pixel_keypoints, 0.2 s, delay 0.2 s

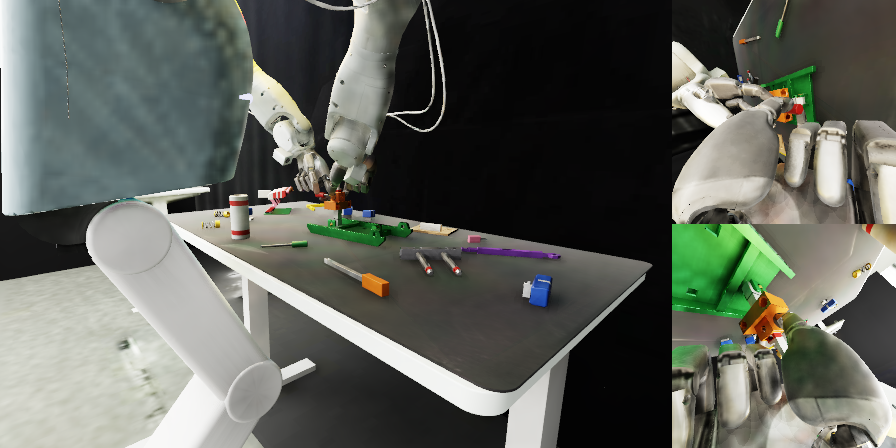R 6 -72 927, -37 78 51, -69 14 -71, 25, tips -36 -79 201, -33 -110 201, -18 -75 101, 2 -78 93, 20 -85 82. L -45 -81 971, -1 75 -66, 40 61 68, 11, tips -41 91 191, -42 110 193, -21 77 100, 0 79 94, 18 86 83. Camera 200, 0 -98 -19

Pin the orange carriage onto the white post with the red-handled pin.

R520401500505460491499460510i500500500r500500500 L487415498486460494483453501t500500500i500500500
